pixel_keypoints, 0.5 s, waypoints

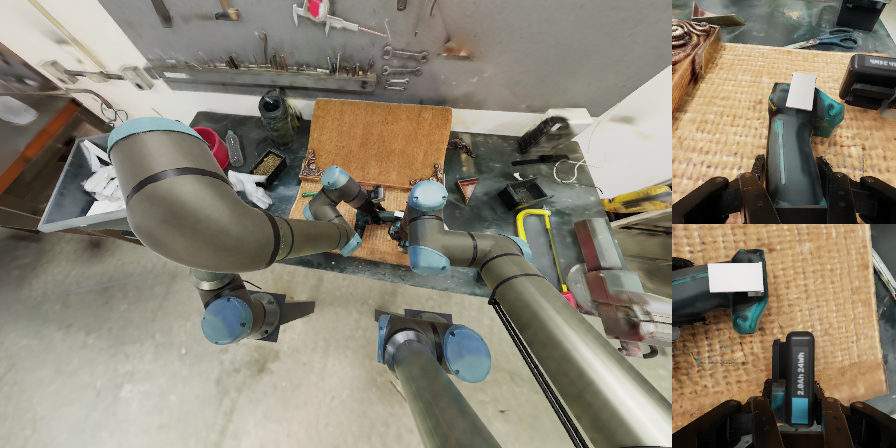R 254 72 684, 18 43 89, 92 26 -31, 38. L 190 -31 770, 66 35 67, -10 92 -39, 52. Camera 765, -5 -38 -92

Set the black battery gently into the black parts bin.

R629518360608537376615537397 L529469497545505490545472504
